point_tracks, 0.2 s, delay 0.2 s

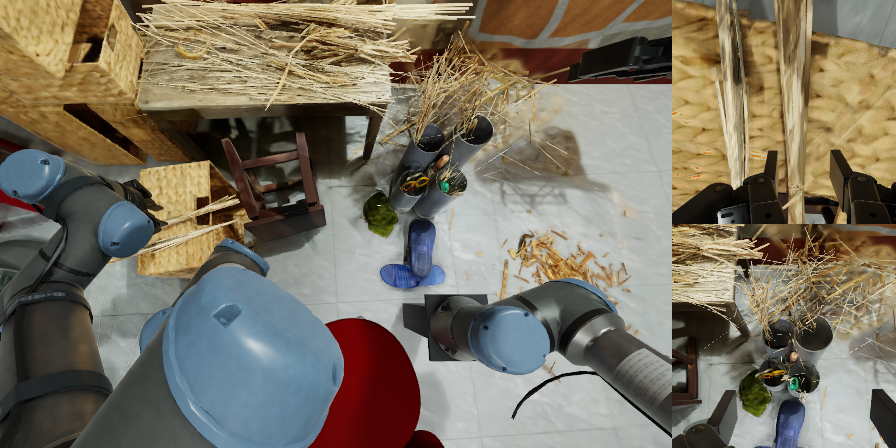R 368 -207 388, -3 -29 96, 100 -2 3, 88. L -439 -19 698, -3 17 99, -35 -93 14, 37. Camera 1183, 1 -24 -97
0: (718.4, 46.3, 0.273)
1: (564.5, 73.9, 0.387)
2: (640.3, 73.9, 0.390)
10: (125.4, 205.2, 0.580)
11: (156.4, 205.9, 0.702)
12: (162.3, 227.0, 0.694)

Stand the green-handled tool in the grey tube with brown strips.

0: (613.5, 51.9, 0.354)
1: (512.2, 77.2, 0.470)
2: (576.5, 75.9, 0.470)
10: (125.2, 205.0, 0.579)
11: (156.3, 205.9, 0.702)
12: (162.1, 226.8, 0.694)
